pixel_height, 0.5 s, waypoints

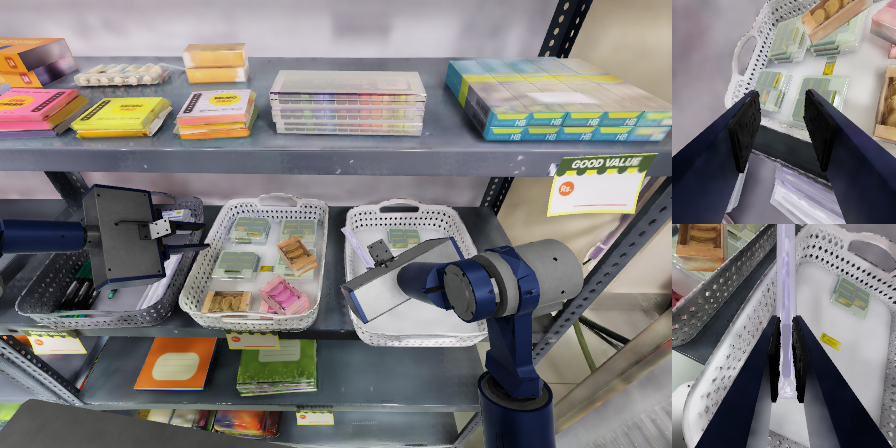R 71 442 366, -13 73 67, 89 -22 41, 8. L -266 429 443, 52 59 61, 30 54 -79, 33. Base. Head 10 42. Camera 551, 0 67 75, 100 0 0

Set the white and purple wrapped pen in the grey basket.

R321242123544435454492 L253225145543553516501 B500500500 E500499
